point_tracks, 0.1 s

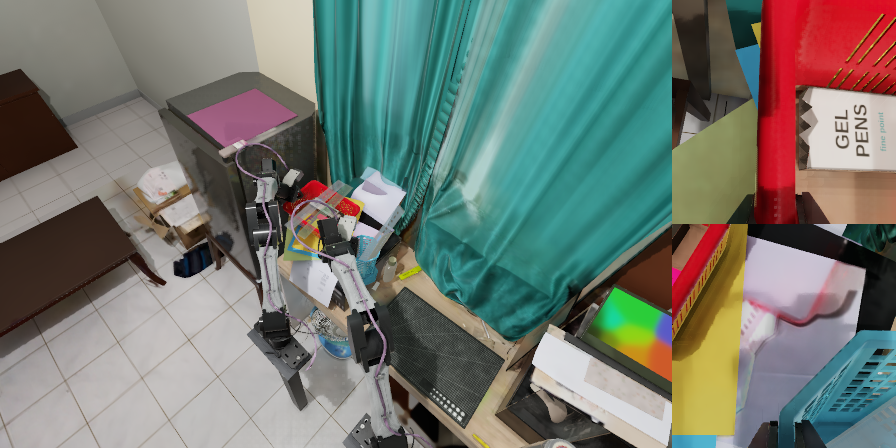R 45 61 1151, 31 -11 94, 94 17 -29, 5. L -150 -119 1392, 55 10 83, 77 33 -55, 11. Camera 1264, 0 -63 -78
0: (338.5, 248.4, 1.038)
1: (345.7, 241.4, 1.155)
2: (352.8, 242.8, 1.147)
10: (279.2, 189.7, 1.293)
11: (302.1, 196.2, 1.384)
12: (296.8, 194.1, 1.401)

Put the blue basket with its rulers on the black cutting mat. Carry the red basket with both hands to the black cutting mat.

0: (352.1, 252.3, 1.000)
1: (358.3, 242.7, 1.116)
2: (364.2, 243.9, 1.111)
10: (280.3, 191.4, 1.293)
11: (302.2, 197.5, 1.387)
12: (298.7, 196.1, 1.398)
